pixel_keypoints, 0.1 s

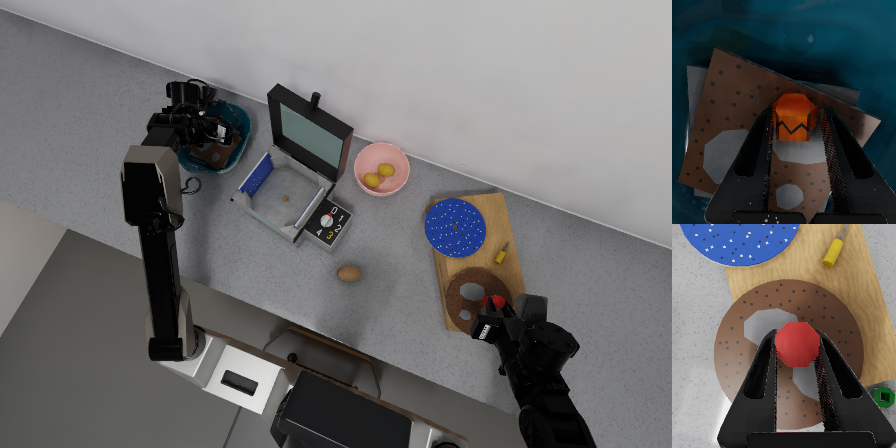R 324 160 683, 11 -52 85, 99 15 -3, 24. L -318 -259 939, 14 -26 96, 96 27 -7, 32. Camera 907, 0 -24 -97

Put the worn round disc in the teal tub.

R680692500649615500668620500 L357358461392362465371354466
